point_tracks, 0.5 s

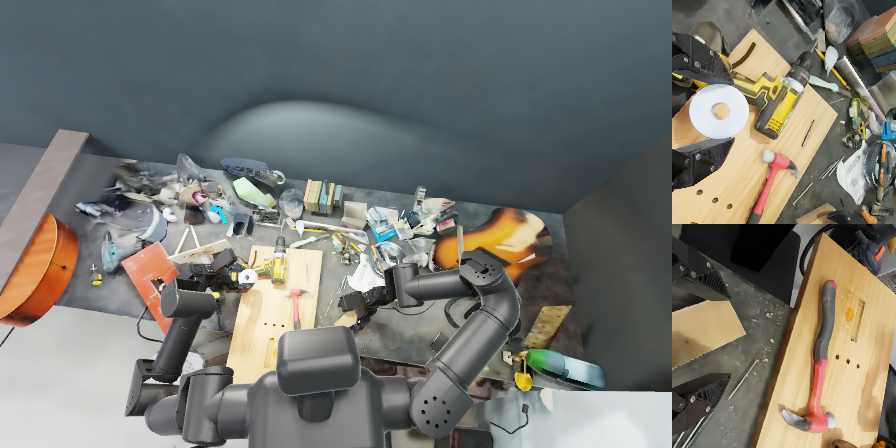R 24 335 1223, -52 52 67, -26 -85 45, 84. L -314 190 1202, 49 12 86, 53 74 -41, 63. Camera 1308, 0 -44 -90
0: (361.8, 304.8, 1.142)
1: (346.7, 331.1, 1.199)
2: (338.8, 303.0, 1.246)
10: (221.2, 278.0, 1.099)
11: (252.6, 287.2, 1.185)
12: (242.6, 268.3, 1.219)

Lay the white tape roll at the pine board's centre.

0: (366.7, 301.0, 1.152)
1: (354.5, 329.5, 1.205)
2: (341.4, 303.2, 1.247)
10: (228.1, 284.0, 1.103)
11: (256.7, 291.5, 1.195)
12: (249.6, 277.1, 1.220)
